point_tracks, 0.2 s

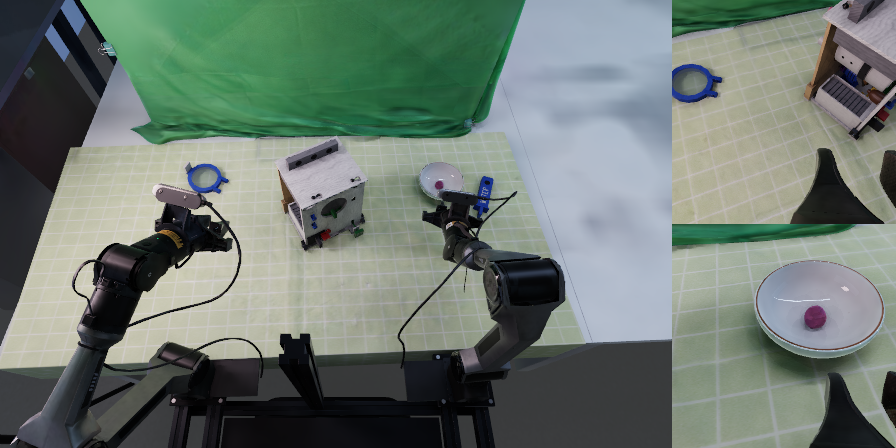R 295 -44 1012, 13 -46 88, 99 13 -8, 27. L -232 0 740, 26 -26 93, 95 27 -19, 32. Camera 934, 0 -49 -87
0: (454.8, 228.7, 0.907)
1: (439.3, 206.0, 1.014)
2: (457.6, 208.3, 1.010)
10: (174.8, 243.1, 0.629)
11: (227.4, 227.5, 0.736)
12: (203.1, 220.2, 0.745)

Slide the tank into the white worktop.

0: (464.9, 230.8, 0.915)
1: (450.2, 210.7, 1.026)
2: (468.4, 214.0, 1.021)
10: (174.8, 243.1, 0.629)
11: (227.3, 227.5, 0.736)
12: (203.1, 220.2, 0.745)
